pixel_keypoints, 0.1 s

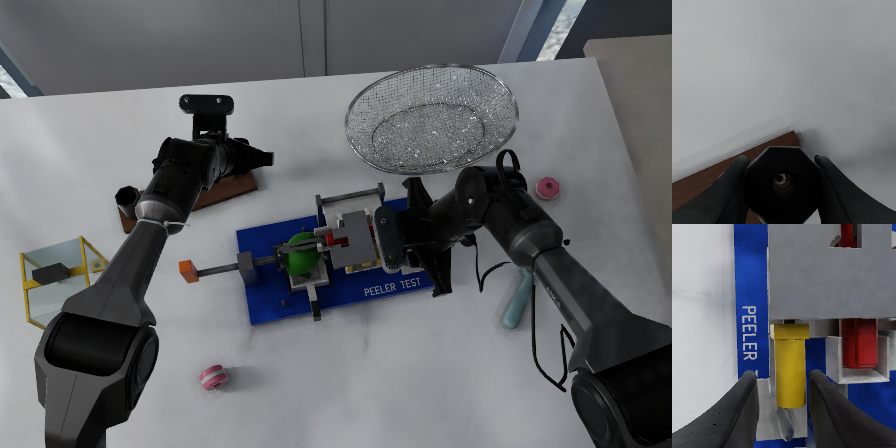R 97 40 828, -36 34 87, -21 -94 28, 28. L -174 -116 922, 3 -19 98, 100 5 -2, 36. Camera 893, 0 -41 -91

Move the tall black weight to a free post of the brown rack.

R605502508565563509559521507 L379411519401402518389401517
